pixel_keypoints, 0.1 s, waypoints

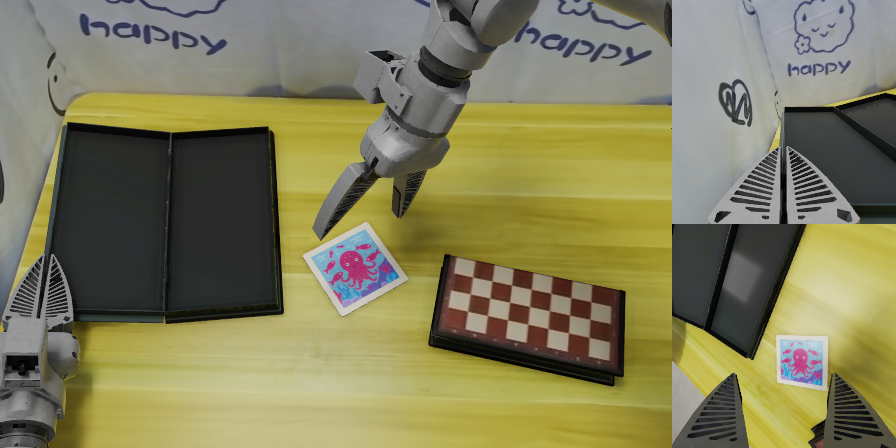R 32 -6 865, -32 65 69, 80 -21 57, 118. L -384 57 891, -17 -73 66, 95 6 30, 4. Camera 861, 0 -51 -86

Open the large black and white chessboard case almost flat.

R557387497477505496562470500 L199682510220569508205569511
